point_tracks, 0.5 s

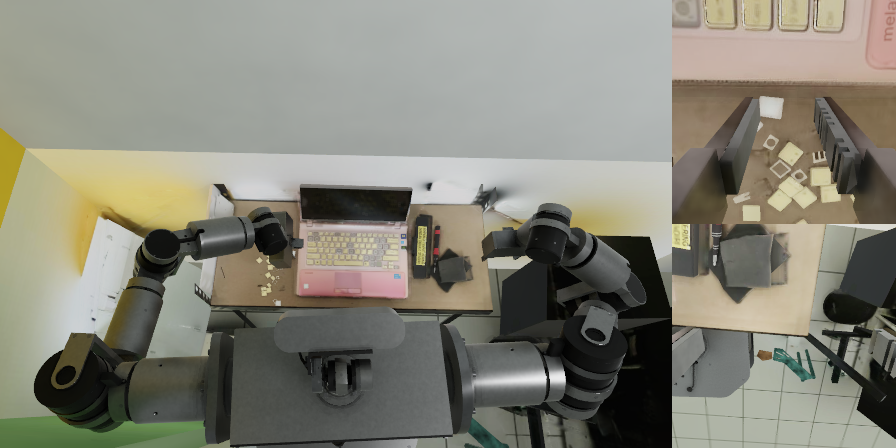R 428 86 1157, -2 36 93, 100 -5 4, 78. L -133 86 1363, 19 36 92, 0 93 -36, 27. Camera 1351, 1 -37 -93
0: (519.2, 242.4, 1.045)
1: (482.0, 258.2, 1.155)
2: (518.8, 256.2, 1.159)
10: (280.9, 239.5, 1.253)
11: (292.4, 259.5, 1.354)
12: (293.0, 244.9, 1.371)

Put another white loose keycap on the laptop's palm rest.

10: (278.4, 235.8, 1.272)
11: (290.3, 255.7, 1.373)
12: (291.1, 241.7, 1.390)
